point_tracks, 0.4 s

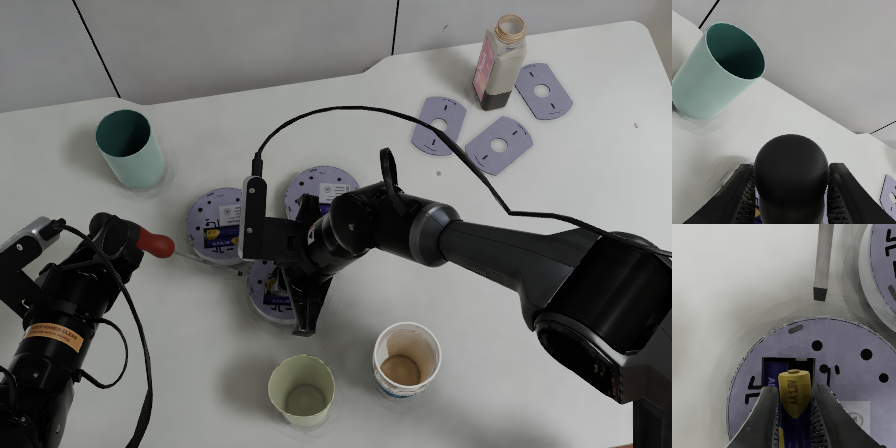R -67 69 912, -45 35 82, 2 -92 40, 12. L -240 13 788, 11 -69 72, 75 -42 -51, 29. Camera 941, 0 -39 -92
0: (324.0, 249.0, 0.814)
1: (280.2, 293.9, 0.906)
2: (281.5, 268.5, 0.919)
10: (62.7, 326.7, 0.702)
11: (119.6, 226.5, 0.775)
12: (91.6, 245.7, 0.801)

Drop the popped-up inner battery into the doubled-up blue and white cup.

0: (334.3, 250.9, 0.799)
1: (288.4, 291.1, 0.894)
2: (289.2, 275.1, 0.902)
10: (62.6, 326.7, 0.702)
11: (113.8, 230.6, 0.780)
12: (97.0, 242.2, 0.796)
